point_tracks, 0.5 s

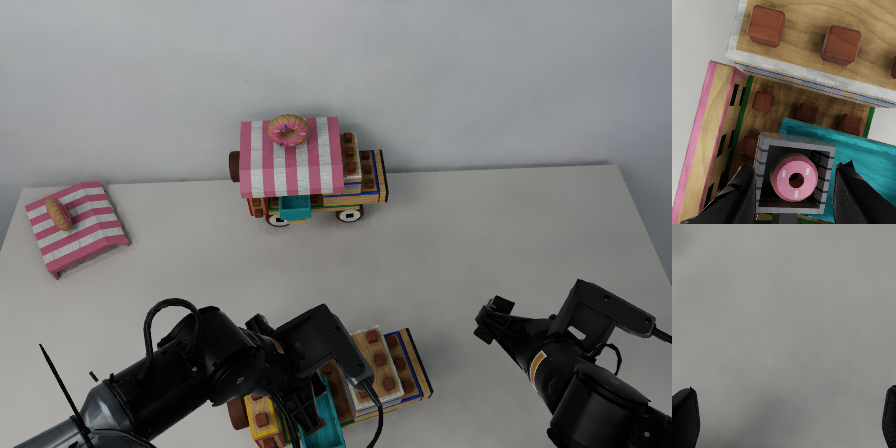R 228 123 619, 9 -13 99, 88 48 -2, 78. L -36 188 626, 30 35 89, 52 72 -46, 33. Camera 800, 0 -54 -84
0: (555.2, 364.5, 0.501)
1: (486.7, 305.2, 0.620)
2: (557.9, 344.1, 0.618)
10: (265.8, 366.2, 0.519)
11: (317.3, 395.3, 0.613)
12: (296.0, 358.3, 0.638)

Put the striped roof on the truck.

0: (555.1, 364.3, 0.501)
1: (486.4, 305.0, 0.620)
2: (558.3, 344.3, 0.618)
10: (254.5, 359.1, 0.486)
11: (310.6, 391.4, 0.580)
12: (288.1, 352.1, 0.605)
